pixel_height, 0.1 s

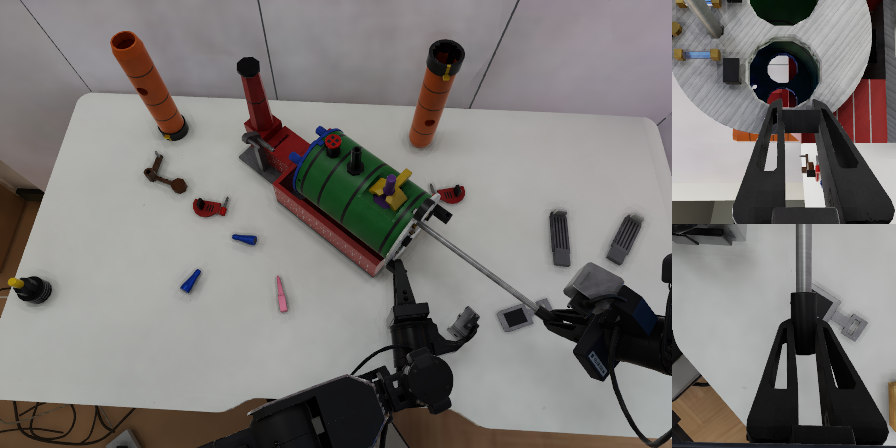R 299 593 109, -41 84 35, 66 2 75, 15. L 98 655 198, -10 -1 99, 1 100 1, 20. Camera 729, 0 92 39, 100 0 0

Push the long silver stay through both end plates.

R551315137501500500485 L398271074500500500480
